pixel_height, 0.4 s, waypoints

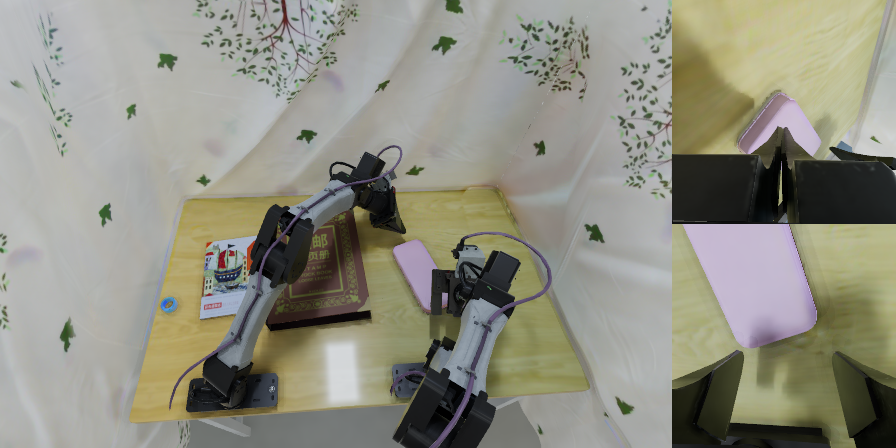R 249 850 343, -10 84 54, 99 11 0, 80. L 155 846 559, 73 68 5, 68 -72 -15, 0. Camera 908, -2 83 56, 100 3 0

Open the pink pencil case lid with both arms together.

R448314027520463490500 L403232034490510497500
